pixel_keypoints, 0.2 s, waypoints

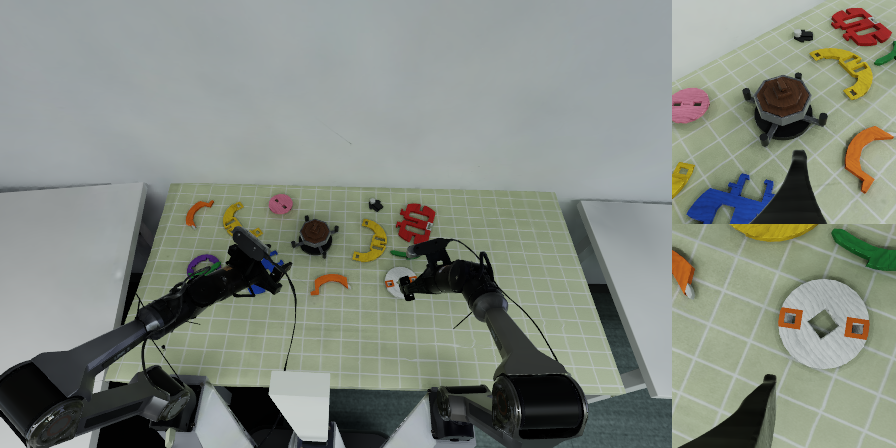R 209 138 915, -18 19 97, 94 -25 22, 99. L -135 77 854, 53 -24 82, 75 58 -31, 61. Camera 944, 2 -55 -83

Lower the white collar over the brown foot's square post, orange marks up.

R585581570548590569594577557 L420596531466563520440540513
